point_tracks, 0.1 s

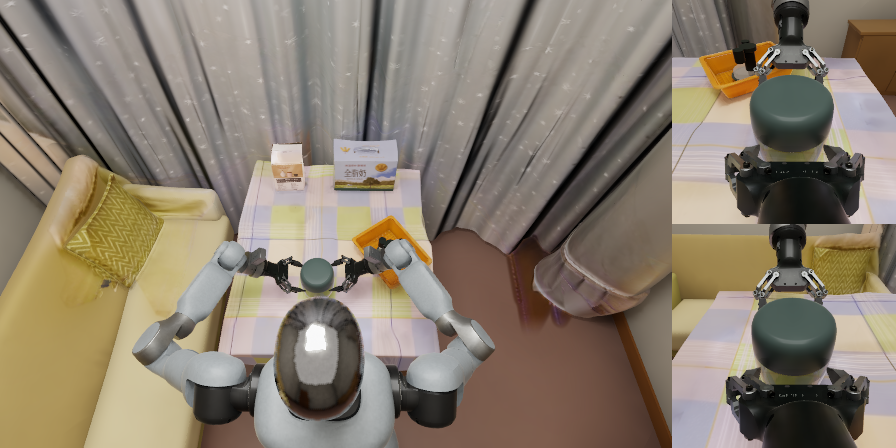R -24 198 1472, -80 33 50, -1 -85 53, 93. L -112 200 1472, 80 30 52, 3 84 -53, 92. Camera 1425, -1 -54 -84
0: (356.5, 269.5, 1.412)
1: (329.4, 293.0, 1.442)
2: (329.3, 264.5, 1.502)
10: (276.5, 271.0, 1.410)
11: (305.2, 293.3, 1.442)
12: (305.5, 265.2, 1.502)

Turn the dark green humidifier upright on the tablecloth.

0: (355.3, 269.4, 1.395)
1: (327.9, 291.0, 1.433)
2: (327.4, 263.8, 1.481)
10: (277.3, 271.3, 1.393)
11: (306.8, 291.5, 1.432)
12: (306.9, 263.6, 1.480)
